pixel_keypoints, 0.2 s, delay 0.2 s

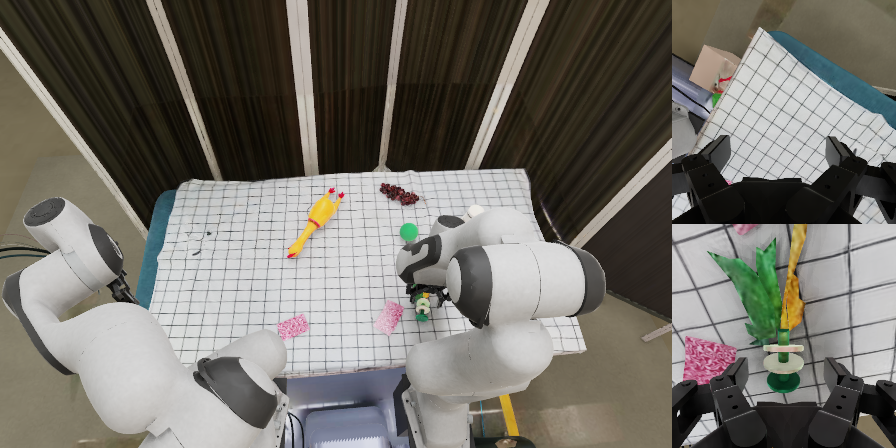R 273 237 1225, -5 75 66, 98 15 -10, 68. L -500 156 966, 1 55 84, -57 -69 45, 85. Camera 1210, 0 -54 -84

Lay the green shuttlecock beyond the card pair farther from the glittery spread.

R595584515575619514599626515 L269563500287571502302624498
